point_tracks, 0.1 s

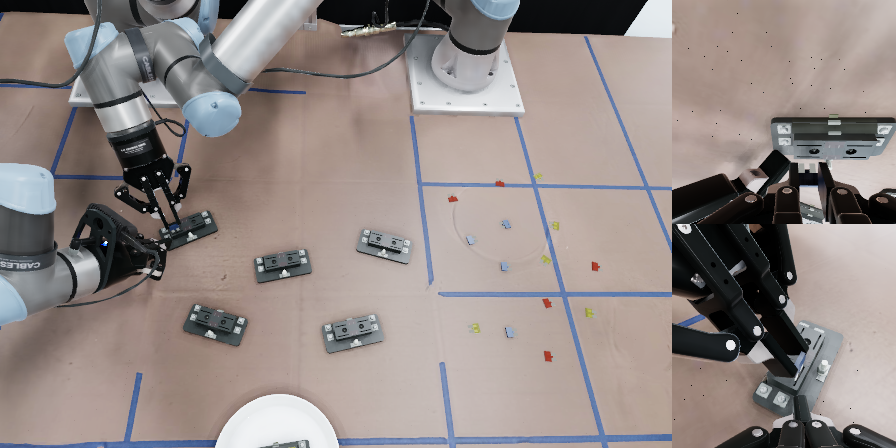R -305 36 859, 37 -18 91, 83 51 -24, 0. L -292 -8 855, 23 86 45, 88 -38 28, 16. Camera 798, 6 -50 -86
0: (111.1, 260.9, 0.749)
1: (160.5, 241.4, 0.861)
2: (168.9, 247.2, 0.856)
10: (142.9, 156.8, 0.800)
11: (180.7, 215.6, 0.860)
12: (160.7, 223.4, 0.850)

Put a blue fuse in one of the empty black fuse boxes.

0: (111.0, 260.9, 0.749)
1: (160.4, 241.3, 0.861)
2: (168.9, 247.3, 0.856)
10: (144.2, 158.6, 0.805)
11: (177.7, 218.5, 0.863)
12: (166.6, 222.8, 0.857)
